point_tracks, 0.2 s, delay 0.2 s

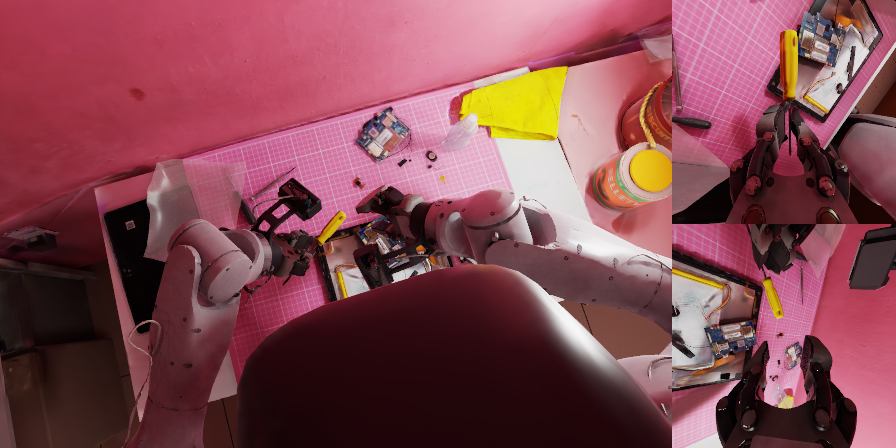R 58 -17 883, -63 -11 77, -42 -79 -45, 45. L -50 51 938, 50 0 87, 71 57 -41, 2. Camera 1015, 0 -16 -99
0: (426.1, 221.2, 0.790)
1: (378.6, 229.1, 0.898)
2: (363.3, 197.4, 0.868)
10: (265.8, 256.3, 0.833)
11: (312.0, 256.8, 0.933)
12: (303.1, 249.2, 0.942)

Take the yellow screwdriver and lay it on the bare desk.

0: (426.2, 221.1, 0.791)
1: (378.5, 228.9, 0.898)
2: (363.4, 197.5, 0.869)
10: (265.4, 222.8, 0.835)
11: (316.5, 239.6, 0.924)
12: (310.4, 232.4, 0.935)
